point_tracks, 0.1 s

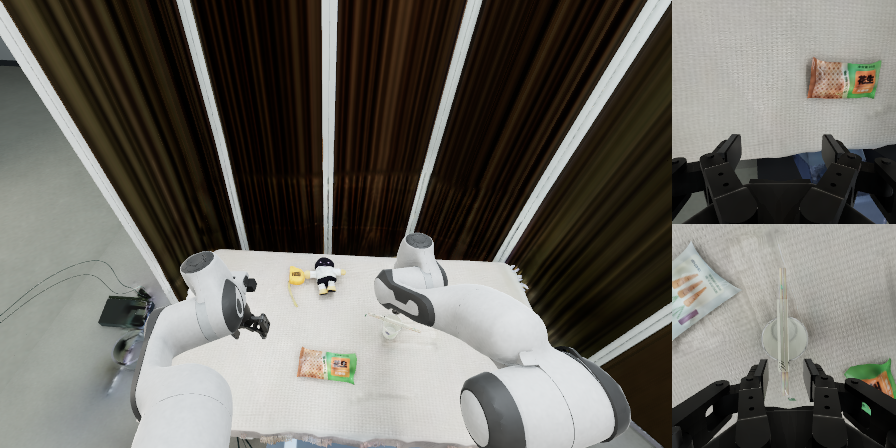R 205 271 1068, -3 70 71, -36 66 -66, 32. L -238 306 890, 15 70 70, 99 -6 -15, 70. Camera 1150, 3 -70 -72
0: (404.3, 285.1, 0.983)
1: (399.5, 299.0, 1.086)
2: (395.8, 312.0, 1.051)
10: (234.4, 312.6, 0.807)
11: (265.8, 334.4, 0.884)
12: (235.0, 334.6, 0.897)

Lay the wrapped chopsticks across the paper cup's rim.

done
